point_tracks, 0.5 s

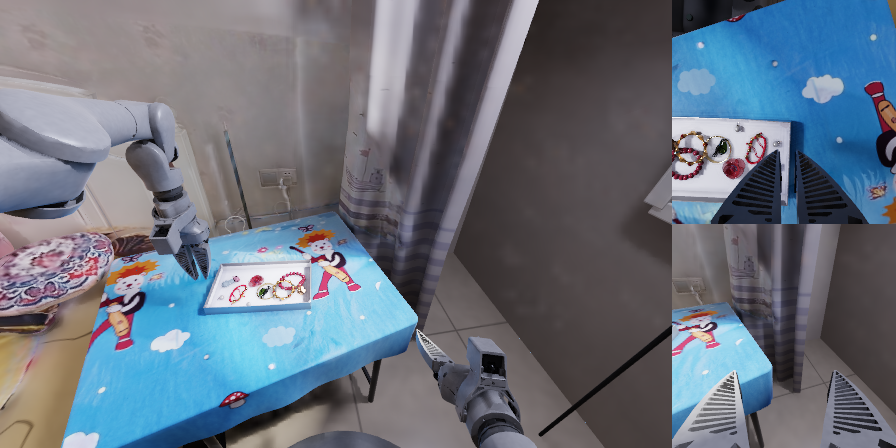R 251 258 609, 12 -14 98, 99 8 -11, 119. L -367 135 733, 0 82 57, -100 4 -7, 19. Base. Camera 670, 0 -81 -59
0: (467.1, 375.7, 0.491)
1: (416.3, 335.3, 0.616)
2: (480.5, 342.9, 0.601)
10: (186.7, 238.8, 0.665)
11: (193.0, 274.2, 0.732)
12: (207.9, 273.4, 0.735)
base: (0.000, 0.000, 0.000)

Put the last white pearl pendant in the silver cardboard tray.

0: (467.1, 375.6, 0.491)
1: (416.3, 335.3, 0.616)
2: (480.5, 342.9, 0.601)
10: (181.3, 231.4, 0.669)
11: (188.7, 266.1, 0.740)
12: (203.5, 265.5, 0.742)
base: (0.000, 0.000, -0.001)
